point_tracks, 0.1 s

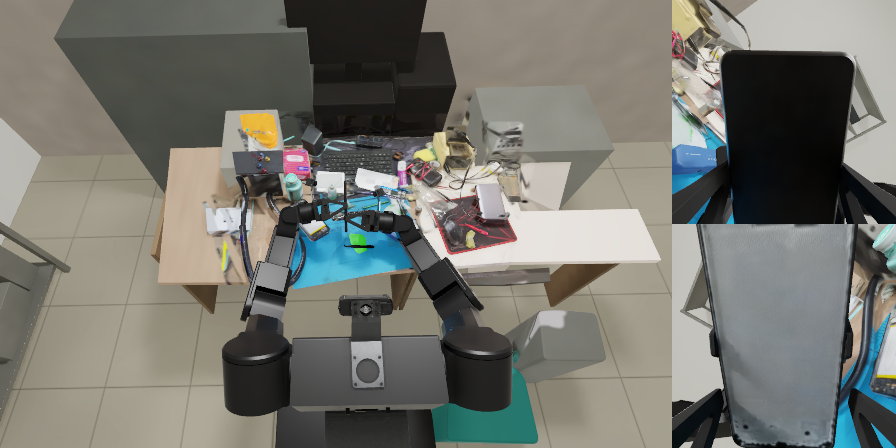R 39 -17 1218, -99 -9 -5, -4 -3 100, 87. L 24 -57 1213, 98 -18 -3, -2 5 -100, 72. Camera 1207, -2 -49 -87
0: (386.5, 222.3, 1.224)
1: (349.8, 219.0, 1.165)
2: (347.2, 218.4, 1.272)
10: (305.8, 212.6, 1.217)
11: (343.7, 205.8, 1.167)
12: (343.7, 205.7, 1.259)

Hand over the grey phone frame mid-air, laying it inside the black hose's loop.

0: (393.6, 222.1, 1.226)
1: (356.8, 220.5, 1.169)
2: (354.3, 219.1, 1.277)
10: (295.8, 213.8, 1.216)
11: (333.8, 206.6, 1.192)
12: (333.6, 206.9, 1.243)
